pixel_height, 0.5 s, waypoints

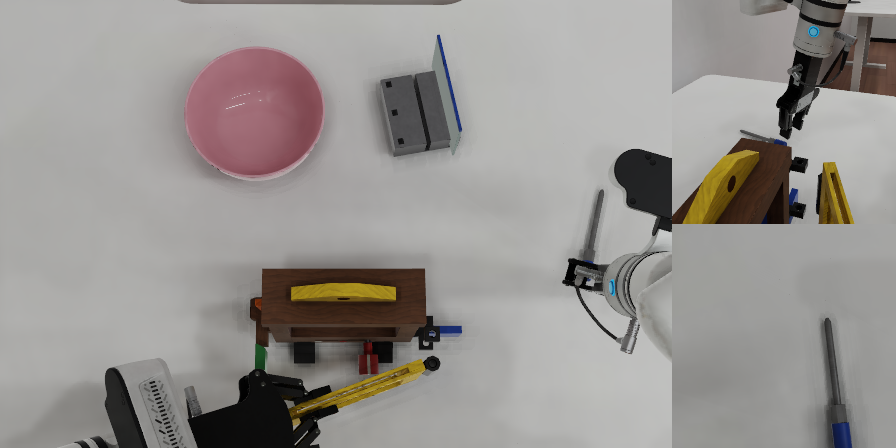R 269 900 187, 6 98 21, 96 1 -28, 29. L -15 822 59, 81 50 30, 35 0 -94, 11. Camera 950, 0 96 27, 100 0 0

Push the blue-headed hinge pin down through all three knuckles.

R590272021500498499501 L319404128500500500489
